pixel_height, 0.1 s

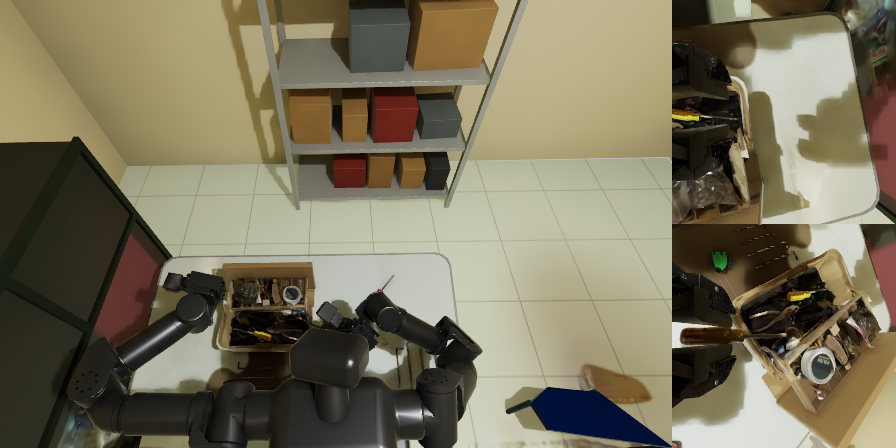R -76 1232 412, -52 79 32, 54 1 84, 22. L -437 1158 451, -21 98 2, 16 1 99, 32. Camera 1392, -2 82 57, 100 2 0

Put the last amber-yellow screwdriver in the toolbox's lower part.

R312328161501485501479 L213312234500500500501
